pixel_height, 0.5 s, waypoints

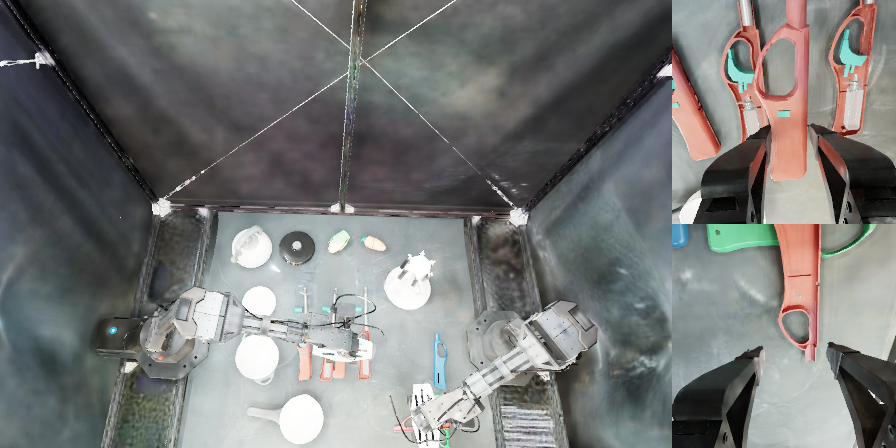R 241 1204 9, 4 100 -4, 2 -4 -100, 47. L 50 1202 164, 2 100 -1, 100 -2 -8, 29. Camera 1264, 3 91 42, 100 -3 0

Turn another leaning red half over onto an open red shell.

R417422057502495496500 L342358065501500503490
